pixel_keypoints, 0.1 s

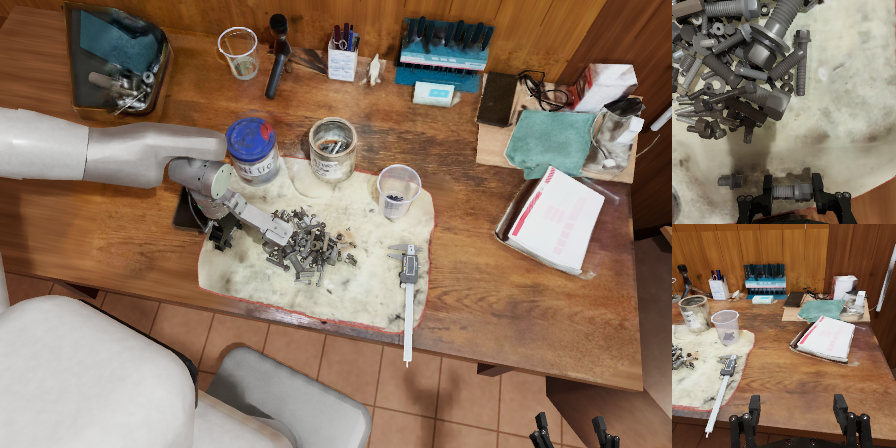R 319 275 643, 5 -77 63, 100 6 0, 70. L -217 20 985, 0 40 92, -41 83 -37, 37. Camera 949, 0 -40 -92

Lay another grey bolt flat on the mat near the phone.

L386482515393534514404503512
